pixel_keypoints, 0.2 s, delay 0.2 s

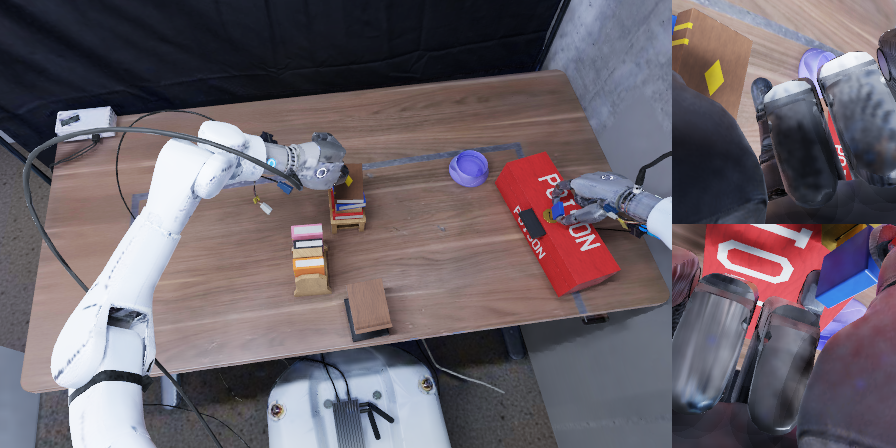R 505 -29 1029, -15 44 89, -5 89 -45, 29, tips -52 -146 239, -49 -185 239, -25 -147 137, -3 -149 134, 15 -155 126. L -34 -131 950, 0 -49 87, 100 0 0, 80, tips -83 121 228, -86 216 227, -35 153 129, -16 156 127, 5 164 120. Camera 1038, 0 -44 -90

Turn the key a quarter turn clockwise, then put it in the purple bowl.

R761451498721478493720489506t500500500i500501500m500500500 L482442500508407500458407500t500500500i500499500
